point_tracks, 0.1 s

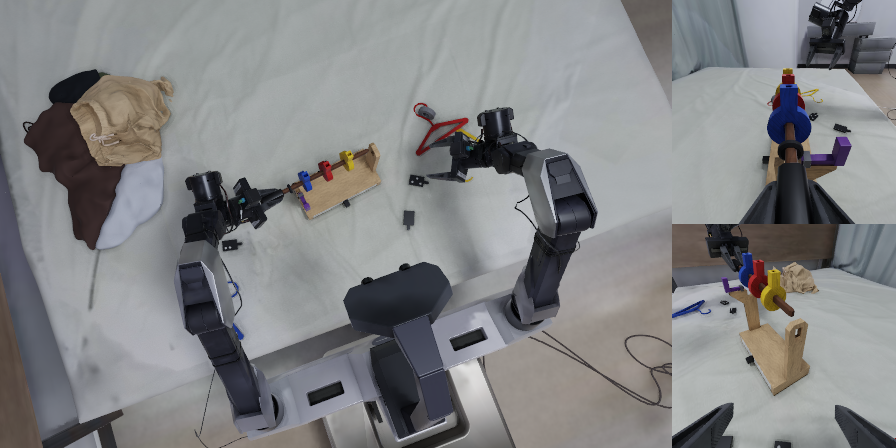R 241 -157 1125, -76 0 65, 12 -98 15, 73. L -148 -68 1100, 72 -31 62, 48 87 -12, 20. Camera 1302, 0 -15 -99
0: (480.0, 155.7, 1.048)
1: (431.5, 178.7, 1.118)
2: (434.8, 142.7, 1.132)
10: (232.8, 210.6, 1.026)
11: (279.0, 203.3, 1.098)
12: (271.4, 189.1, 1.103)

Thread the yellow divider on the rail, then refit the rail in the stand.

0: (480.1, 155.6, 1.048)
1: (431.7, 178.9, 1.119)
2: (435.0, 142.4, 1.132)
10: (234.9, 210.8, 1.047)
11: (278.4, 200.8, 1.122)
12: (274.7, 193.9, 1.124)
